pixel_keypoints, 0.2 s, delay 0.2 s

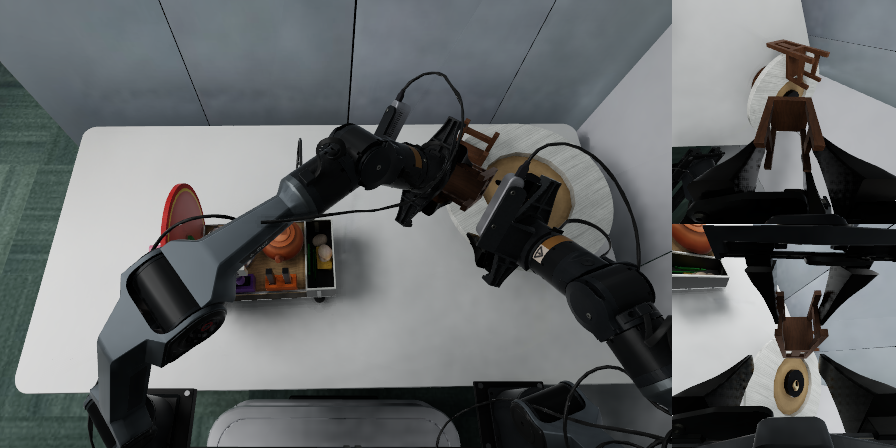R 233 -18 634, -24 -43 87, 37 -87 -33, 85. L 180 -67 646, 69 6 72, 41 -85 -32, 60. Camera 837, 1 -41 -91

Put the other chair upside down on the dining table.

R709538488637521490674426480 L571419501621421512608455490
